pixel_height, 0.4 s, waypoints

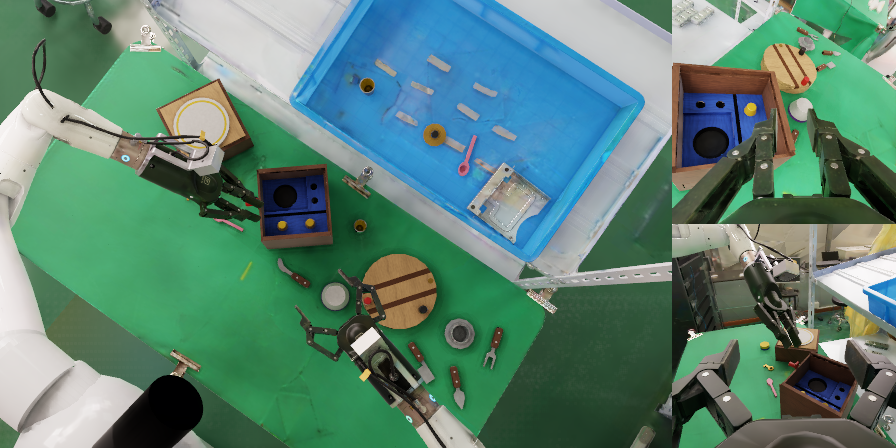R -35 1161 79, -65 11 76, 76 1 65, 93. L -162 1299 240, 81 49 -33, -15 -37 -92, 28. Camera 1539, 0 99 16, 100 0 0

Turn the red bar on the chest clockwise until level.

L250200203497492512486
